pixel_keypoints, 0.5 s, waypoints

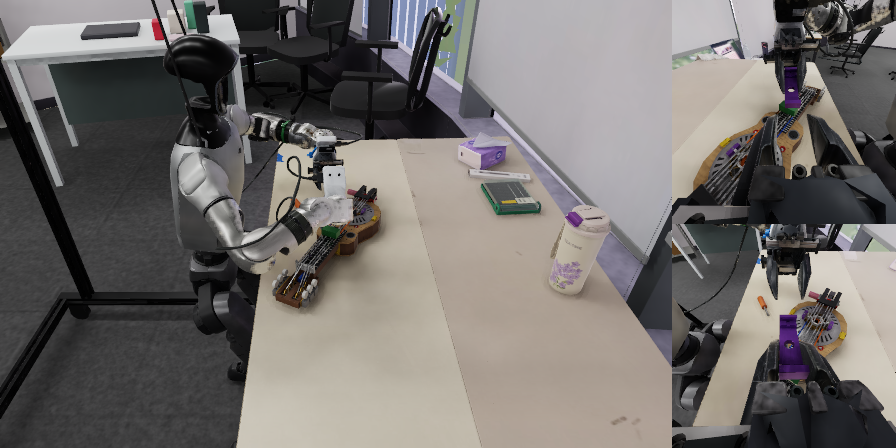R -14 -40 1136, -12 -8 99, 99 -3 11, 22. L -20 -93 1198, 9 76 -65, -99 4 -10, 33. Camera 768, 0 -81 -59

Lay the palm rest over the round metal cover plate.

R508475486495452482506456483 L489400504483429482506436492
